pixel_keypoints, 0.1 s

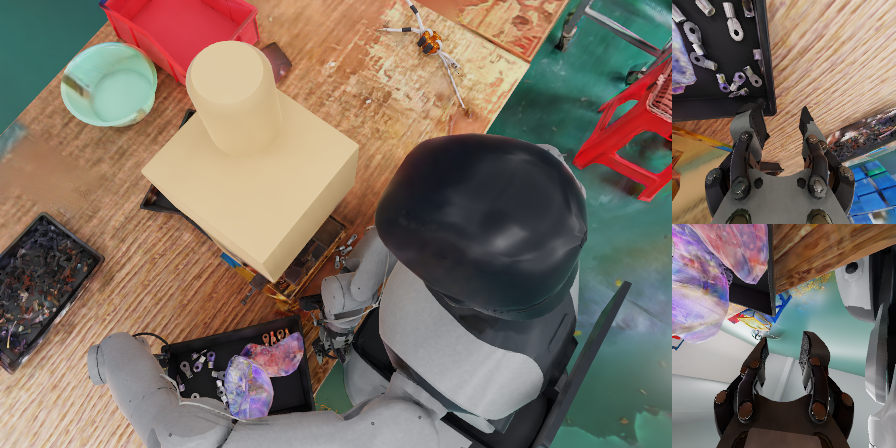R -17 318 1152, -19 73 66, 90 -14 41, 44. L -445 351 1156, -11 37 92, -96 19 -19, 42. Camera 1350, 0 -26 -97

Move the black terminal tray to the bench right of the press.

R498673506477716510498706508 L304725506308727511332718507
